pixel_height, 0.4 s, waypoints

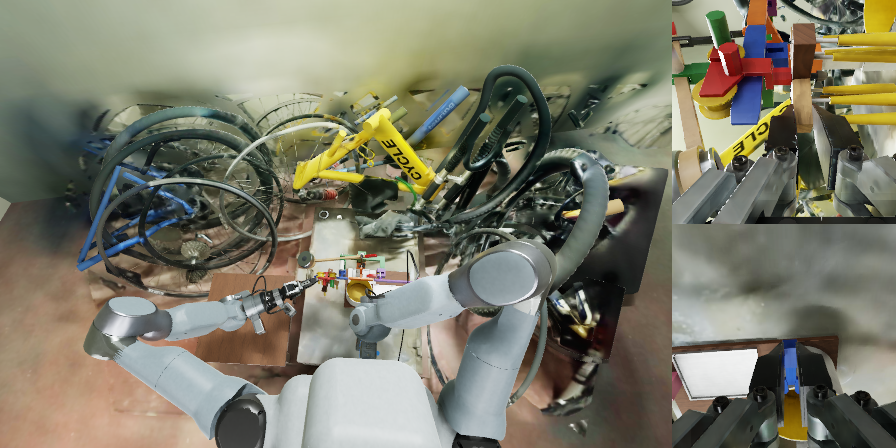R 76 1057 179, 0 99 17, -100 -2 8, 9. L -76 1011 308, 92 -2 40, 0 100 3, 12. Camera 1187, -1 89 46, 100 1 0

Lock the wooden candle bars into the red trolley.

R346311162522449502491 L317280176500500500488
